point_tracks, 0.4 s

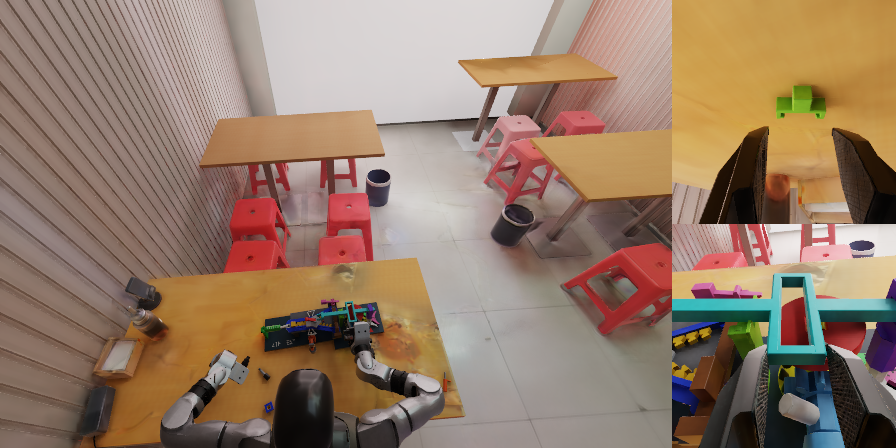R 59 344 1004, -18 -51 84, 98 -6 17, 30. L -395 485 971, -43 46 78, -35 70 -61, 35. Camera 1085, -3 -67 -74
0: (361.6, 352.8, 0.903)
1: (346.0, 323.2, 1.000)
2: (359.8, 321.6, 1.009)
10: (223.5, 364.5, 0.878)
11: (214.0, 375.8, 0.954)
12: (223.9, 359.3, 0.988)

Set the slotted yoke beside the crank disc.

0: (365.0, 351.9, 0.906)
1: (351.3, 322.1, 1.004)
2: (361.3, 321.0, 1.010)
10: (223.4, 364.6, 0.877)
11: (213.9, 376.0, 0.954)
12: (223.9, 359.3, 0.988)
